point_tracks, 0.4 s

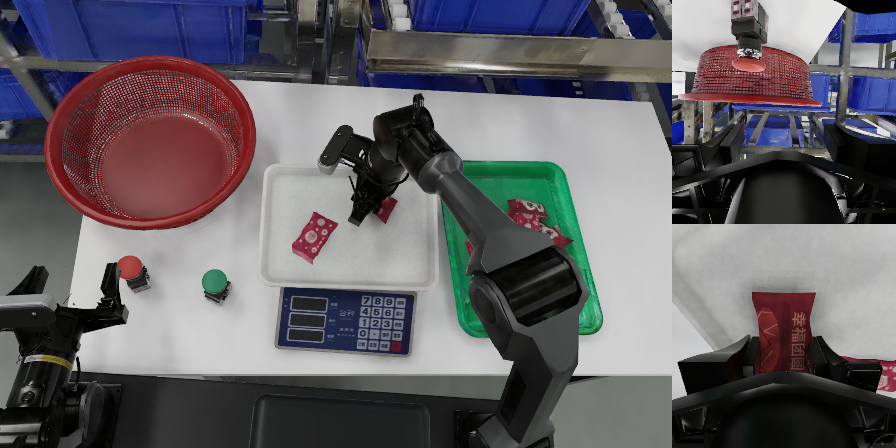R 55 -46 842, -14 33 93, -46 81 -36, 38. L -368 72 707, -8 -75 65, -100 4 -7, 86. Camera 857, 10 -40 -91
0: (385.5, 165.0, 0.730)
1: (376.2, 183.0, 0.852)
2: (361.1, 210.4, 0.831)
10: (51.2, 353.3, 0.629)
11: (37.3, 277.1, 0.703)
12: (114.5, 273.4, 0.711)

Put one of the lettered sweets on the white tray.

0: (381.7, 165.4, 0.733)
1: (371.2, 185.0, 0.855)
2: (358.1, 210.1, 0.835)
